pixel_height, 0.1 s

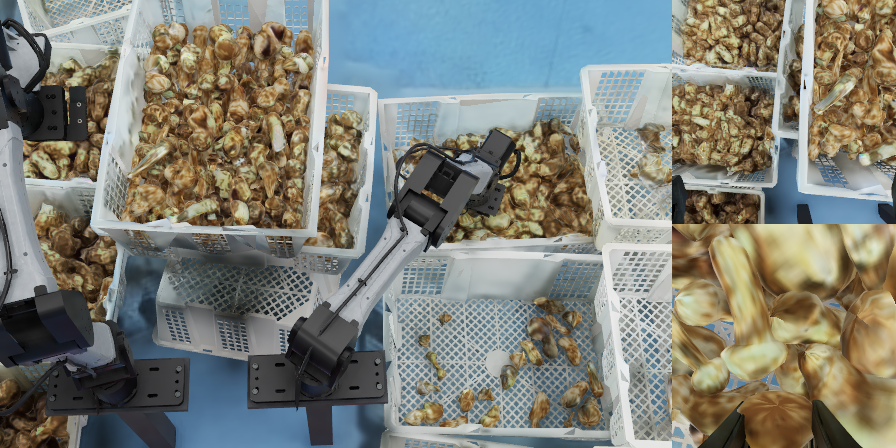R 291 1531 808, 17 95 24, 92 -7 -39, 30. L -385 925 613, -3 87 49, 100 1 5, 98. Camera 1627, 0 90 44, 100 0 0

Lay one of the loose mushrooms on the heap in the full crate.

R477203096500500500499 L043119702
